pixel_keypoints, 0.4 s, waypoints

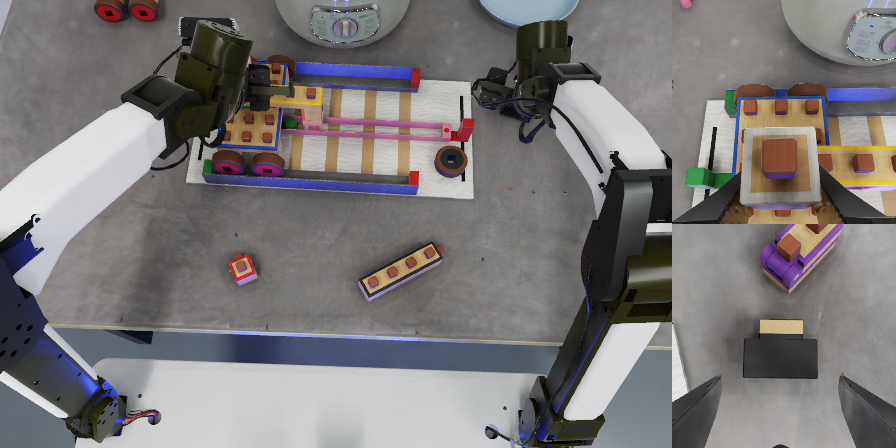R 302 -194 861, 19 -13 97, 93 33 -13, 69. L -135 -203 763, 6 -38 92, 100 5 -4, 31. Camera 795, -1 -35 -94

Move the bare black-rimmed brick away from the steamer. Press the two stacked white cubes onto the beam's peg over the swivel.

R698311500658309500714335500 L389299514416281513402280511
